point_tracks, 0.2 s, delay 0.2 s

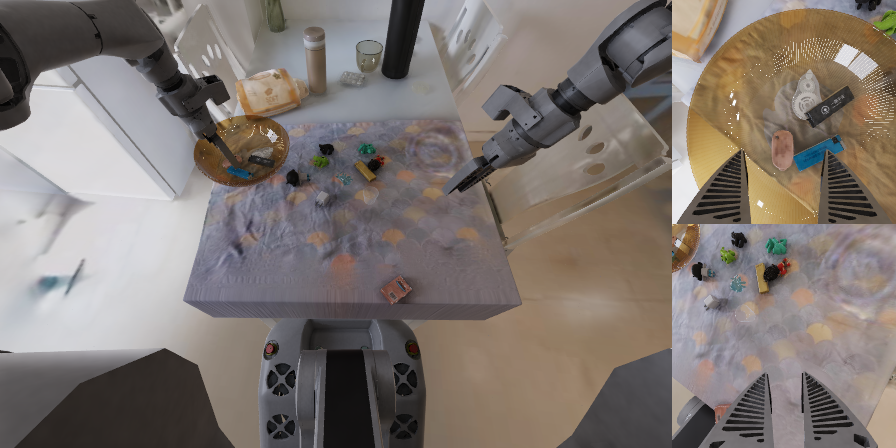R 275 -84 621, -35 45 82, 86 -19 47, 43. L -321 -205 795, 12 41 91, 66 65 -38, 100. Base. Head 0 60. Camera 633, 0 -51 -86
0: (500.4, 152.7, 0.523)
1: (446.8, 189.3, 0.606)
2: (464.8, 185.8, 0.636)
10: (203.4, 123.8, 0.687)
11: (237.1, 165.7, 0.772)
12: (216.6, 143.0, 0.818)
base: (0.000, 0.000, 0.000)
head: (0.000, 1.043)

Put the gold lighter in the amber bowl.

0: (500.4, 152.8, 0.523)
1: (446.5, 189.3, 0.606)
2: (464.9, 185.8, 0.636)
10: (216.9, 105.0, 0.633)
11: (252.3, 152.0, 0.719)
12: (229.6, 128.0, 0.765)
